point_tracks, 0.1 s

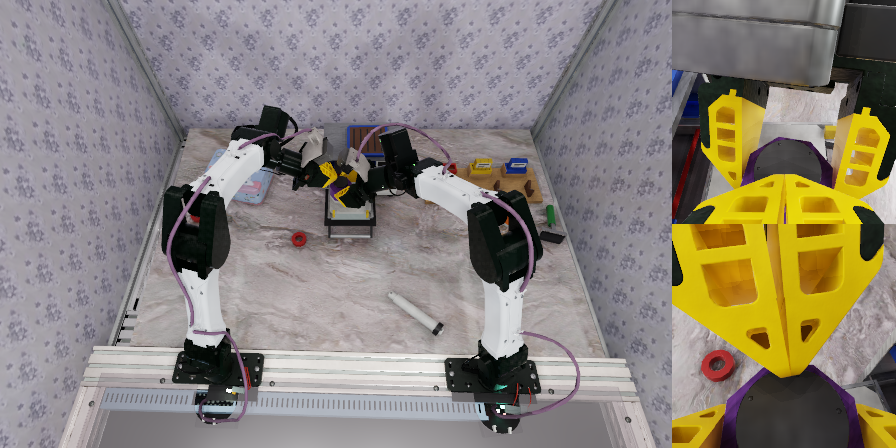R 13 -92 949, -84 14 53, 20 -83 52, 52. L -10 -114 916, 88 25 39, -1 85 -53, 0. Camera 906, -2 -53 -85
0: (384.7, 177.8, 0.885)
1: (338.6, 198.9, 0.930)
2: (344.0, 176.5, 0.968)
10: (285.4, 161.1, 0.869)
11: (331.9, 180.1, 0.910)
12: (332.0, 173.7, 0.921)

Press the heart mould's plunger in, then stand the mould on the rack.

0: (384.9, 177.2, 0.883)
1: (339.3, 196.6, 0.932)
2: (343.9, 177.9, 0.963)
10: (289.2, 165.2, 0.880)
11: (334.6, 183.9, 0.924)
12: (334.7, 177.4, 0.934)
